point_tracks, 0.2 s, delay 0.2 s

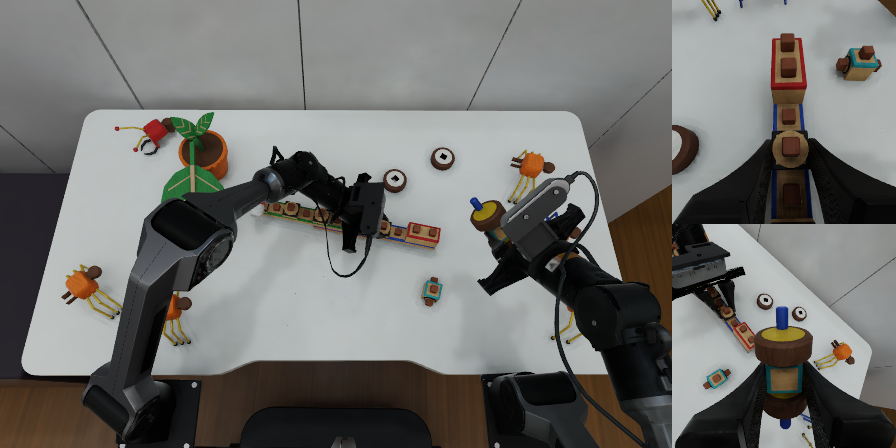R 253 10 652, -19 -36 91, 75 -66 -11, 31. L 90 6 872, 69 41 60, -21 90 -37, 31. Camera 854, 1 -38 -93
0: (554.2, 266.6, 0.543)
1: (489.4, 241.9, 0.655)
2: (515.8, 219.8, 0.650)
10: (340.3, 200.6, 0.800)
11: (378.4, 238.2, 0.863)
12: (382.7, 215.6, 0.882)

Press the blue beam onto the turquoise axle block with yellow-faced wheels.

0: (556.2, 260.1, 0.543)
1: (503.2, 225.1, 0.652)
2: (513.6, 216.0, 0.648)
10: (338.6, 195.3, 0.777)
11: (379.6, 226.9, 0.845)
12: (381.1, 217.8, 0.853)
